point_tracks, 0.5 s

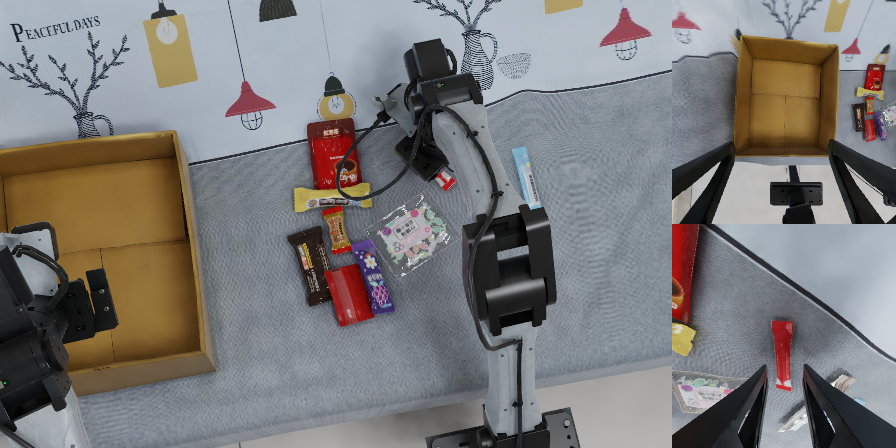R 138 -96 1451, 0 23 97, 72 -67 16, 39. L -323 81 1132, -11 -23 97, 98 -21 6, 98. Camera 1419, 0 -23 -97
0: (438.6, 132.2, 1.335)
1: (416.0, 171.7, 1.447)
2: (444.2, 145.3, 1.456)
10: (35.6, 329.7, 1.016)
11: (105.5, 283.7, 1.135)
12: (3.2, 306.0, 1.128)

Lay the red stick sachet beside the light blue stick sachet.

0: (437.1, 137.9, 1.355)
1: (415.5, 177.0, 1.466)
2: (443.1, 150.9, 1.476)
10: (35.6, 329.7, 1.016)
11: (105.6, 283.7, 1.135)
12: (3.2, 306.1, 1.128)
